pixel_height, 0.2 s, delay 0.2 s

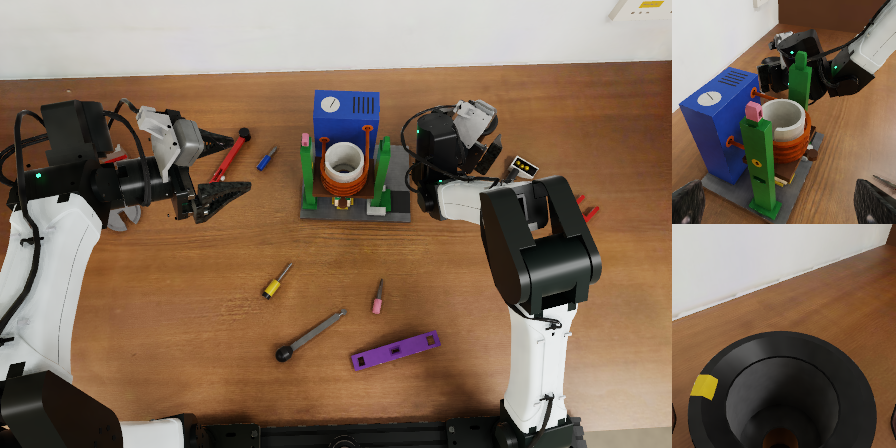R 277 713 494, 61 27 74, 77 -2 -63, 99. L -138 522 297, 87 31 37, 40 -1 -92, 76. Camera 787, 1 93 37, 100 -1 0

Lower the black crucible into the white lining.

R477121082502500502501 L233165265500500500501
